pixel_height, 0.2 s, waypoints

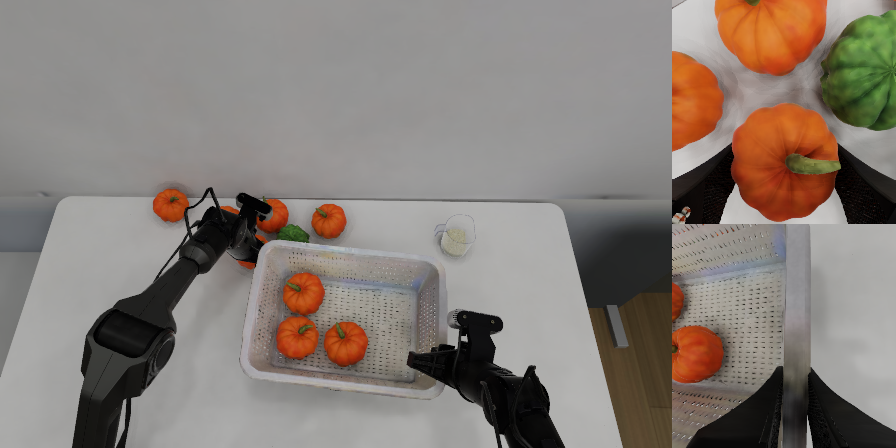R 184 824 226, -21 84 50, 95 29 -10, 14. L -163 968 481, 8 96 25, 90 4 -44, 71. Camera 1002, 1 87 50, 100 -2 0

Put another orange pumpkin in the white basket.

R440355179500500500486 L250249047501498499459
